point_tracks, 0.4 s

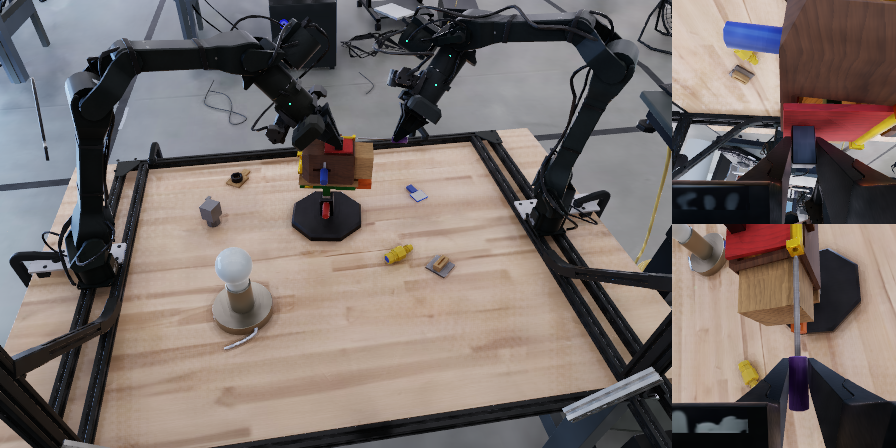R 127 -180 957, -54 79 30, 1 -35 94, 11. L 3 -163 911, 69 58 43, 1 -61 79, 14. Camera 726, 0 -73 -69
0: (433.4, 85.0, 0.921)
1: (398.9, 137.7, 0.942)
2: (397.1, 135.0, 0.972)
10: (292.5, 97.4, 0.859)
11: (337.4, 136.5, 0.925)
12: (337.2, 144.6, 0.898)

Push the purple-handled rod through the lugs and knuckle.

0: (430.7, 84.8, 0.921)
1: (395.8, 136.9, 0.948)
2: (394.8, 135.2, 0.967)
10: (292.4, 96.7, 0.858)
11: (337.4, 137.4, 0.918)
12: (337.3, 142.2, 0.902)
